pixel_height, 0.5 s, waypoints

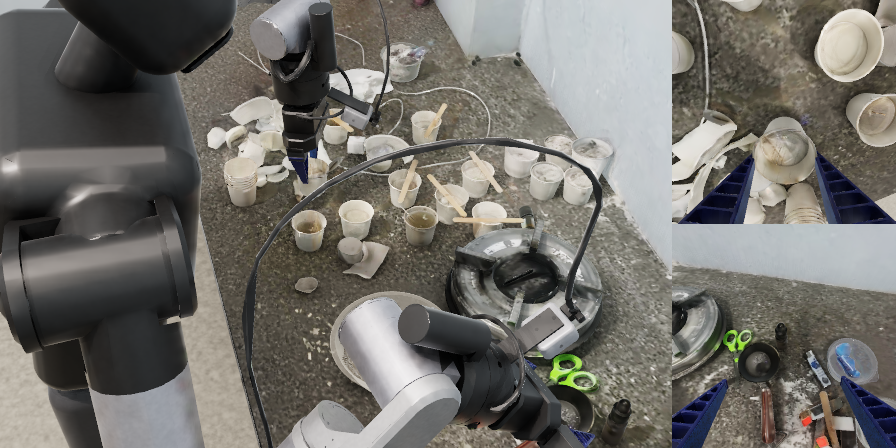R 251 799 538, 72 60 35, 45 -1 -89, 103. L -44 905 1072, 11 99 -3, -23 0 -97, 56. Camera 979, 0 70 72, 100 0 0

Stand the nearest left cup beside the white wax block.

R558400180500500500500 L311157105501501499486
